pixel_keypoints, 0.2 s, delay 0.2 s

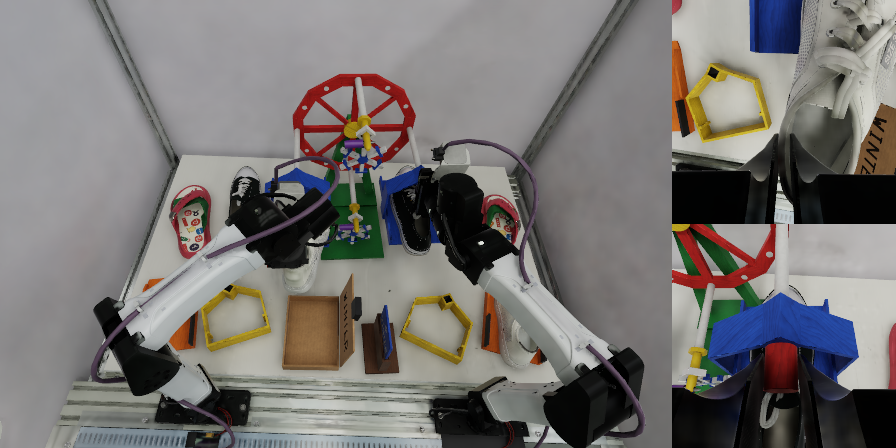R 195 -78 817, -6 -64 76, 100 -3 6, 26. L -107 66 767, -16 0 99, 99 0 16, 5. Camera 931, 3 -57 -82

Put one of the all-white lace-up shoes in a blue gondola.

R603499500584447501593446499 L454527549453522540444522540
